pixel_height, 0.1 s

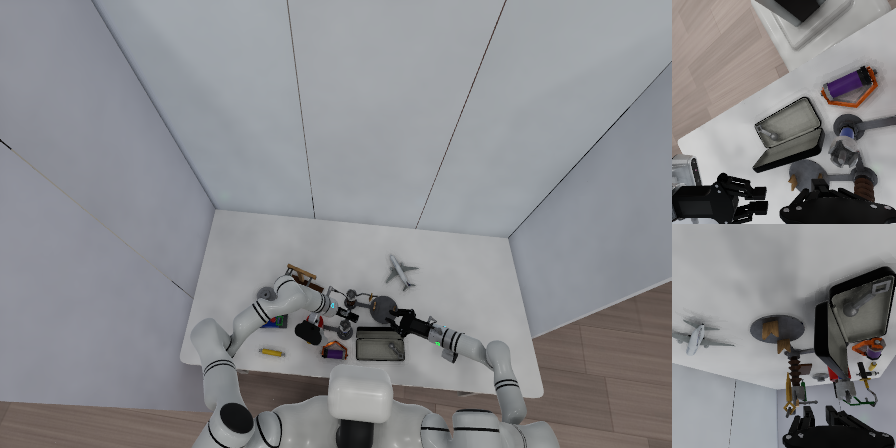R 162 1206 288, -80 41 44, -50 -3 -87, 22. L 48 1200 284, 53 84 -1, -74 47 48, 0. Camera 1349, -1 89 46, 100 1 0

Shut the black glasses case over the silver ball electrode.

R397328141492505490501 L361317147501500498500
